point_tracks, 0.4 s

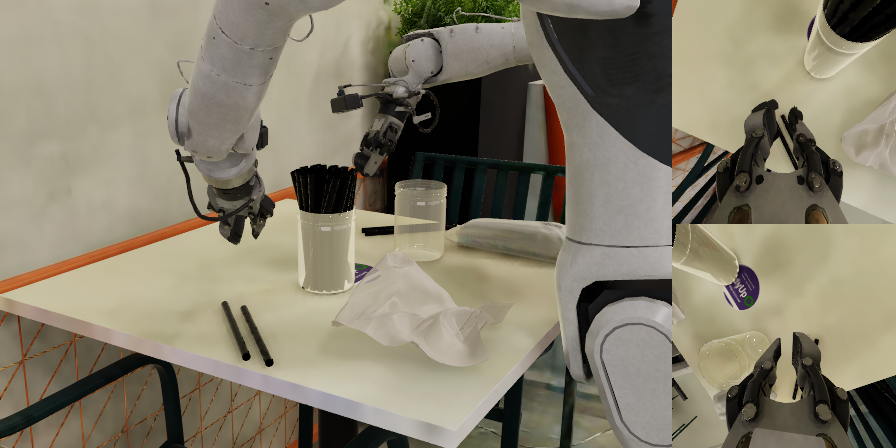R 58 -101 1544, -41 90 -15, -42 -4 91, 15. L -129 8 1181, 8 55 83, 99 8 -15, 13. Camera 447, 0 -96 -26
0: (390.8, 117.0, 1.562)
1: (370.2, 171.4, 1.529)
2: (362.1, 171.8, 1.560)
10: (233.8, 181.3, 1.081)
11: (260.1, 230.2, 1.178)
12: (238.3, 228.5, 1.183)

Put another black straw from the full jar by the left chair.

0: (391.6, 111.2, 1.527)
1: (365.6, 158.5, 1.472)
2: (355.9, 160.4, 1.501)
10: (245.6, 181.4, 1.062)
11: (280.9, 215.1, 1.167)
12: (260.7, 211.2, 1.176)
